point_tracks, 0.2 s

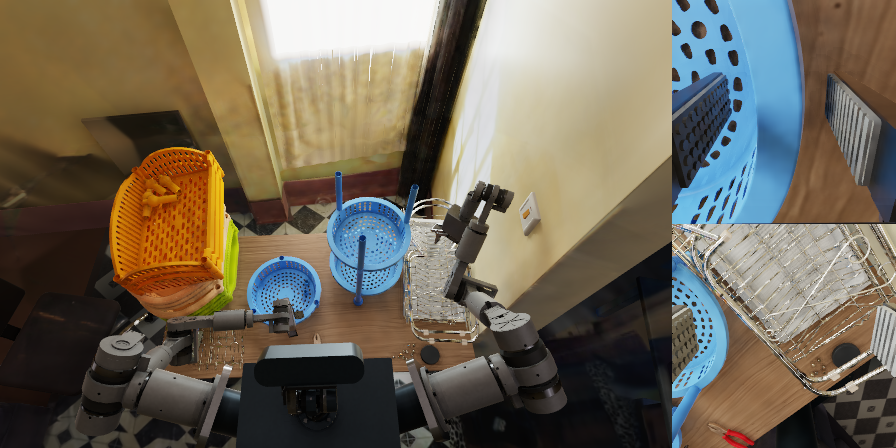R 373 84 1249, 1 54 84, 74 56 -36, 81. L -169 377 1429, 0 42 91, 27 88 -40, 49. Camera 1464, -3 -52 -86
0: (457.9, 230.5, 1.147)
1: (435.7, 240.6, 1.267)
2: (461.6, 258.3, 1.230)
10: (287.9, 317.1, 1.320)
11: (293.5, 332.1, 1.415)
12: (289.5, 314.3, 1.442)

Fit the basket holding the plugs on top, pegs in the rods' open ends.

0: (457.9, 230.5, 1.148)
1: (435.7, 240.6, 1.267)
2: (461.6, 258.3, 1.231)
10: (287.8, 317.4, 1.319)
11: (292.2, 327.2, 1.423)
12: (290.5, 319.8, 1.434)
